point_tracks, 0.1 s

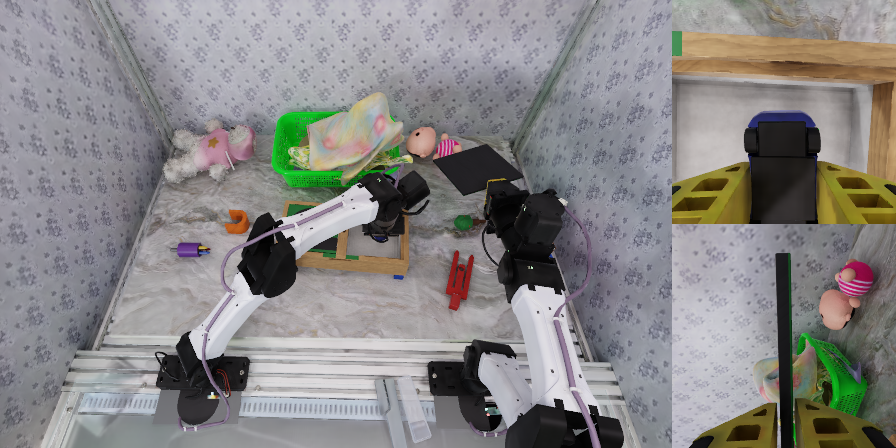R 331 -82 767, 0 -70 71, 15 70 69, 6. L 113 12 926, 6 22 97, 100 2 -7, 29. Camera 869, -1 -56 -83
0: (511.8, 225.3, 0.681)
1: (492.9, 180.8, 0.758)
2: (491.1, 190.3, 0.776)
10: (383.3, 217.4, 0.809)
11: (389.9, 228.9, 0.924)
12: (370.5, 228.5, 0.927)

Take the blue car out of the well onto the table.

0: (511.7, 225.3, 0.681)
1: (492.7, 181.9, 0.760)
2: (491.2, 189.2, 0.774)
10: (371.5, 208.5, 0.777)
11: (374.4, 219.6, 0.894)
12: (366.3, 220.0, 0.895)
